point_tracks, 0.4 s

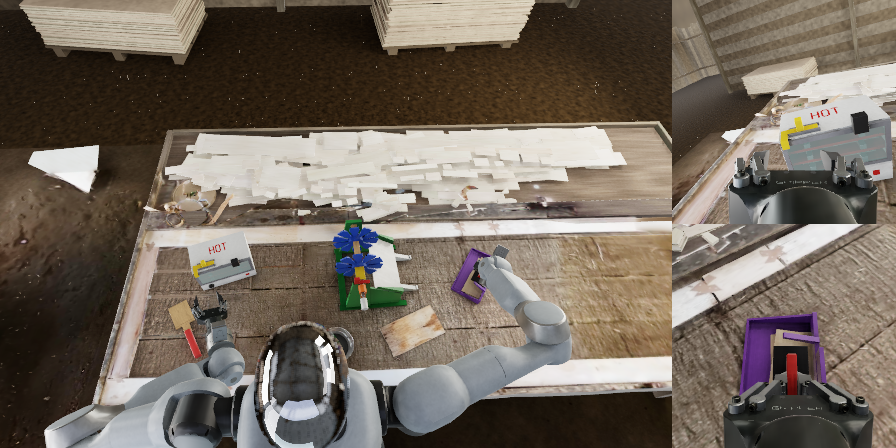R 578 181 1500, 26 11 96, 84 46 -28, 12. L -430 235 1271, -42 -53 73, 90 -14 42, 63. Camera 1412, 2 -55 -84
0: (487.2, 270.2, 1.385)
1: (479.6, 268.1, 1.505)
2: (487.3, 272.1, 1.496)
10: (213.4, 320.5, 1.183)
11: (219.4, 292.0, 1.289)
12: (193.4, 297.4, 1.254)

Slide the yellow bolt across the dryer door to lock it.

0: (486.2, 272.3, 1.397)
1: (480.3, 270.8, 1.515)
2: (485.1, 273.4, 1.509)
10: (213.4, 320.5, 1.183)
11: (219.3, 292.1, 1.289)
12: (193.6, 297.3, 1.254)
